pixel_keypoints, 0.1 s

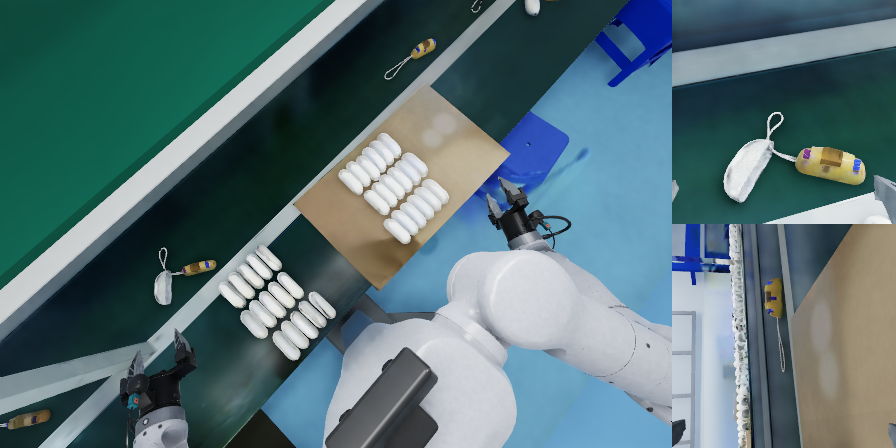R 436 -96 844, -25 -86 46, 9 45 89, 82. L -377 258 659, -44 -58 68, 86 -50 13, 83. Camera 927, 0 -22 -98

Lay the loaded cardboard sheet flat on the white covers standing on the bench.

R683519500674444494656475504
